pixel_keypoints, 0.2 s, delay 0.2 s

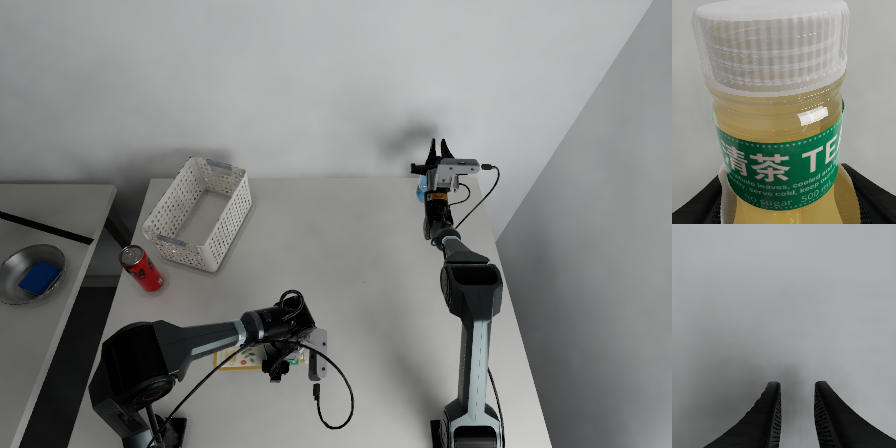R 264 -202 1048, 4 -94 33, 100 3 -2, 22. L -136 286 885, -25 56 79, -1 82 -57, 57. Camera 959, 2 -56 -83

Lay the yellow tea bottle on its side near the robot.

R602450510596387510604388510 L446672520435713528437688503
